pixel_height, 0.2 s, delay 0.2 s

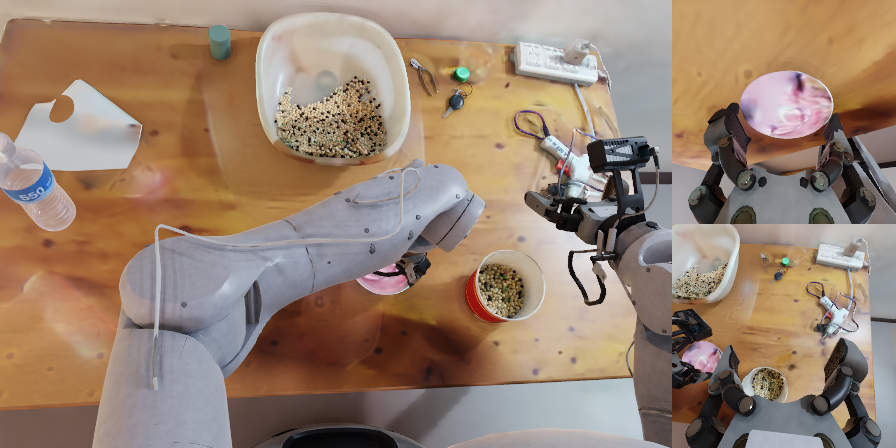R 434 651 318, -14 61 78, 99 1 17, 121. L 196 806 245, -2 100 1, 83 2 -56, 105. Camera 855, 13 93 35, 99 -14 0

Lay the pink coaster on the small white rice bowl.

R563200194496495502481 L384262048500501500516
